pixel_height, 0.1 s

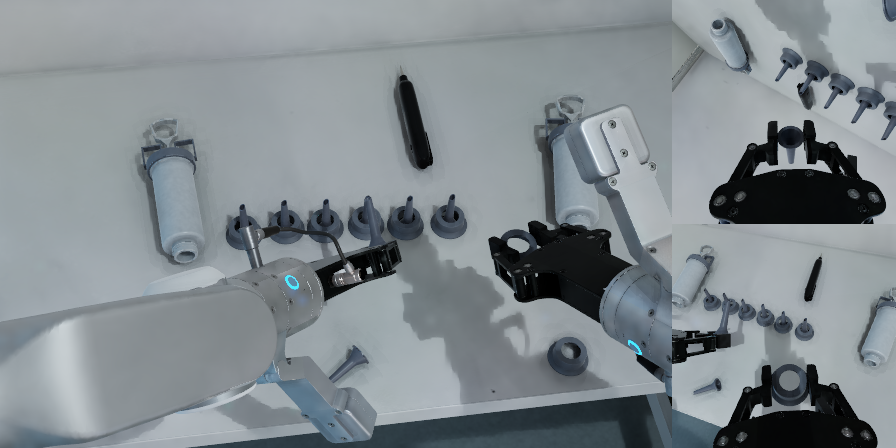R 156 628 442, -38 54 75, 89 1 45, 31. L 36 685 469, 50 57 65, -82 56 14, 21. Camera 802, 0 81 59, 100 0 0

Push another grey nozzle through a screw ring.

R494195227502499500490 L380245141541519499479
